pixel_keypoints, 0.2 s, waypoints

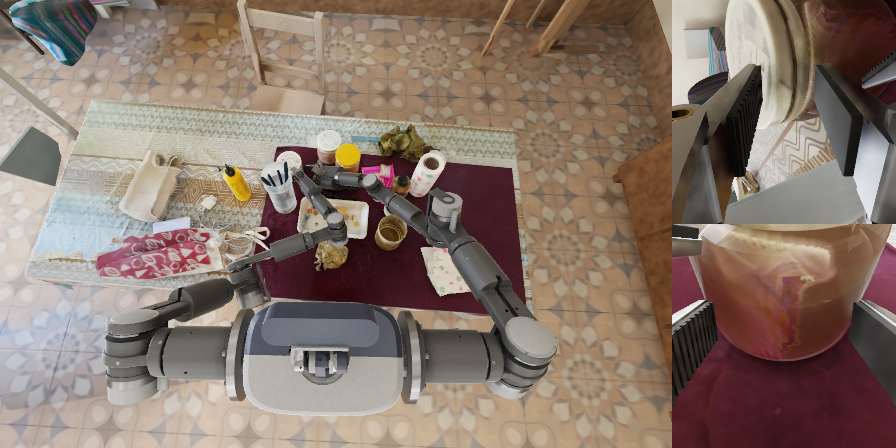R -140 -198 1372, -77 -16 62, 41 -86 29, 69. L -153 -190 1297, -45 -53 71, 26 69 68, 29. Camera 1271, 1 -33 -94

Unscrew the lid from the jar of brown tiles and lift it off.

R488430501461438501470415499 L471443497462430500457412494
